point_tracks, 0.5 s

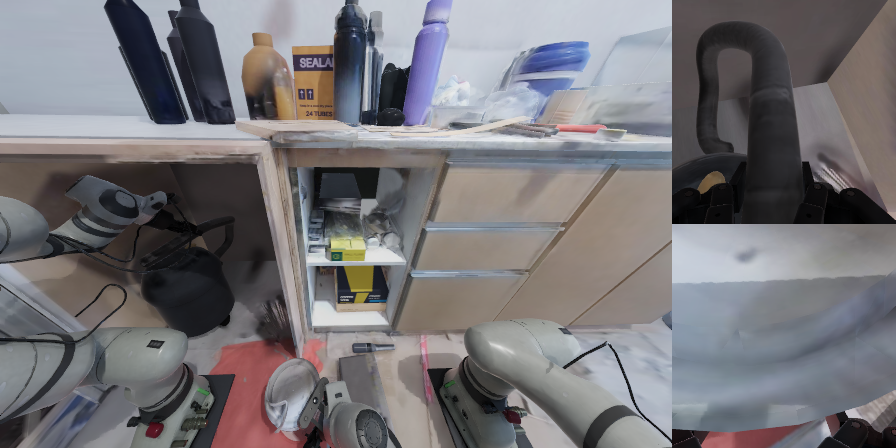R -65 647 623, -40 61 68, 54 -45 71, 88. L -607 40 815, 34 42 84, 93 -3 -36, 47. Camera 949, 2 -84 -54
0: (330.4, 423.4, 0.541)
1: (305.9, 439.9, 0.584)
2: (325.9, 400.8, 0.662)
10: (165.2, 221.3, 0.714)
11: (201.1, 233.1, 0.802)
12: (190.9, 233.3, 0.827)

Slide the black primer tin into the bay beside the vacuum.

0: (329.3, 422.0, 0.543)
1: (305.0, 438.6, 0.586)
2: (325.0, 399.9, 0.664)
10: (163.6, 220.7, 0.718)
11: (196.5, 232.8, 0.812)
12: (192.6, 232.8, 0.823)
